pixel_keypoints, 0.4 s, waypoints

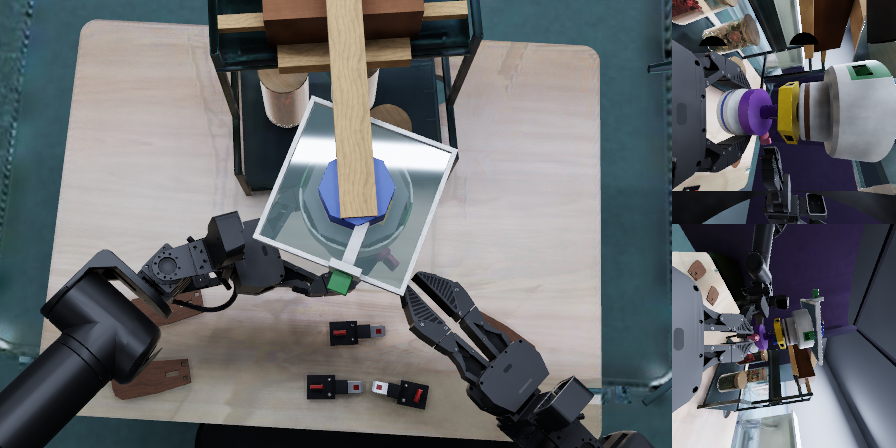R 95 76 983, -70 -70 15, 70 -63 33, 17. L 36 3 1035, 92 -26 29, 32 93 -18, 84. Camera 1206, 0 -20 -98

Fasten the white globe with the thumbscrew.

R658714499575618499594590498 L439543501541554502517454499
